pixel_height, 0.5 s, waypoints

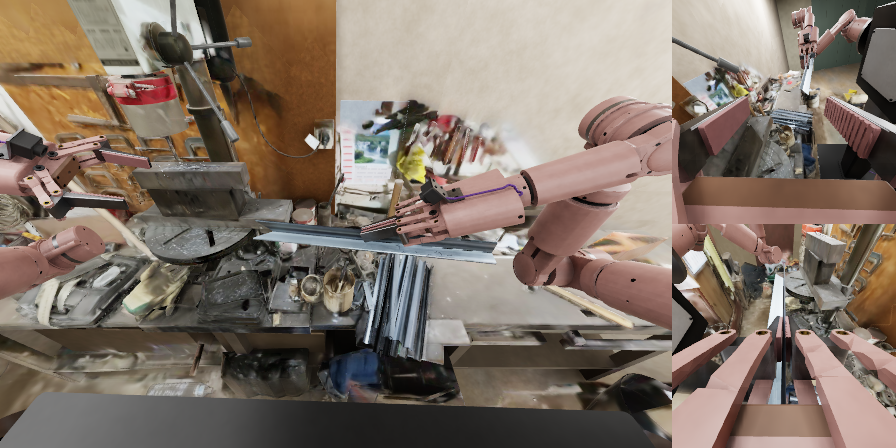R 59 253 270, -86 49 13, 15 0 99, 3. L -298 183 304, 94 29 17, 10 23 -97, 79. Base. Head 0 41. Camera 758, 1 66 75, 100 -1 0

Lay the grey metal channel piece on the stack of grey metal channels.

R371233505500500500497 L092184587516493508502 B500500500 E500499
